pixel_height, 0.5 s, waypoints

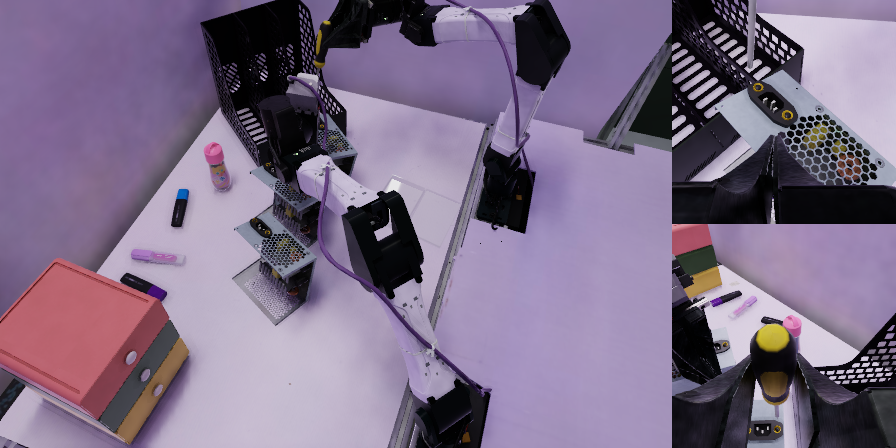R -26 600 937, -89 -9 -44, -44 2 90, 26. L -55 747 843, 25 20 95, 97 0 -26, 0. Camera 942, 0 80 60, 100 0 0

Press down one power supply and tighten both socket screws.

R324037342500500500474 L314125188499502500501
